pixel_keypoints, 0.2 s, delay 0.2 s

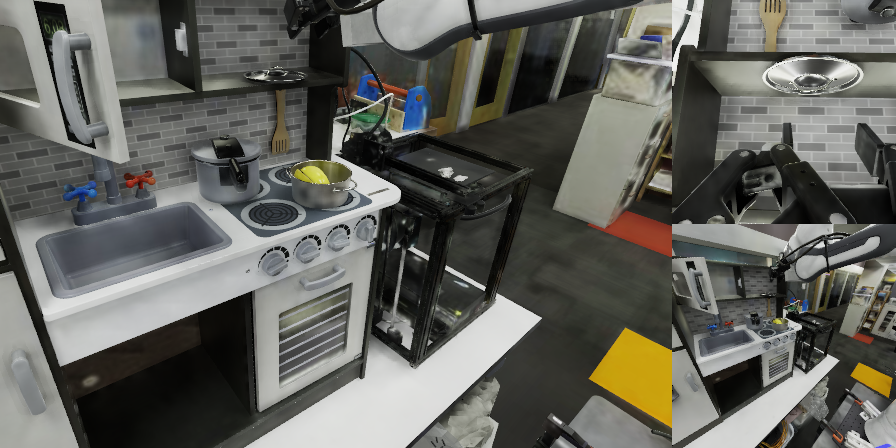R -48 -313 700, -51 14 85, -80 27 -53, 50. Camera 381, 6 -87 -49

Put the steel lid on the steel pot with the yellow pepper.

R462167528472231530429229558
